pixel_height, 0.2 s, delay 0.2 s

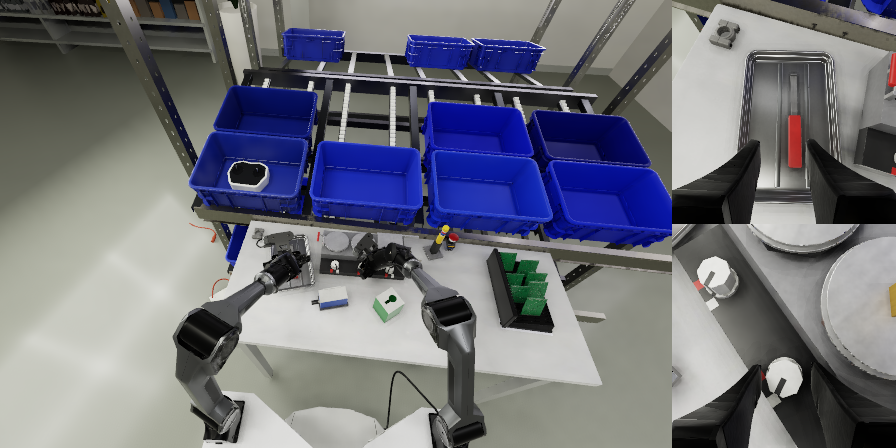R 124 909 520, -40 87 29, 61 1 79, 39. L -140 834 497, -13 80 58, 98 0 22, 38. Camera 953, 2 79 62, 100 -3 0

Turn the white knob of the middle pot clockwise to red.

R363266043500500500483 L287260119500500500501
